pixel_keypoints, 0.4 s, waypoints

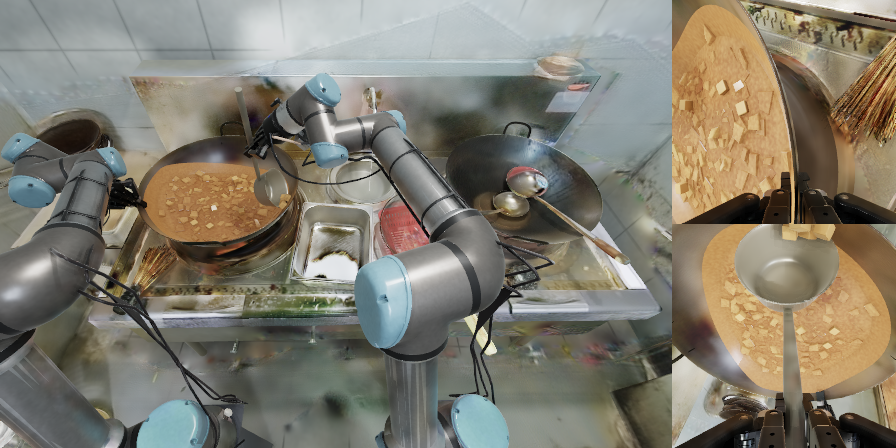R -243 -206 866, -72 28 63, -10 86 -50, 16. L -618 -61 978, 43 39 81, -80 58 14, 8. Camera 965, 0 -63 -77

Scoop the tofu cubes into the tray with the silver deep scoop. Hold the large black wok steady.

R402435467393457490396466509 L267444500305474499309468501
